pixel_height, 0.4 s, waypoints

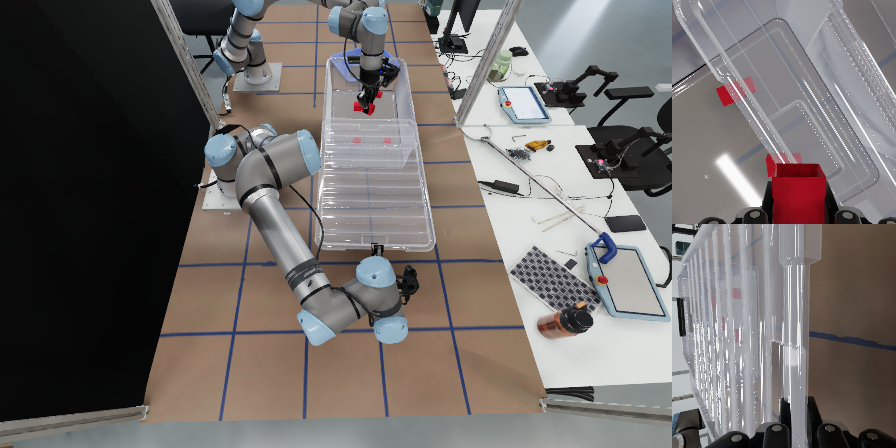R 121 816 372, 2 49 87, -1 87 -49, 13. L 125 748 934, 4 100 -4, -55 -1 -83, 32. Camera 995, 0 87 49, 100 0 0

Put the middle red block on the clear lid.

R375248179500500500487 L362128223494593497469
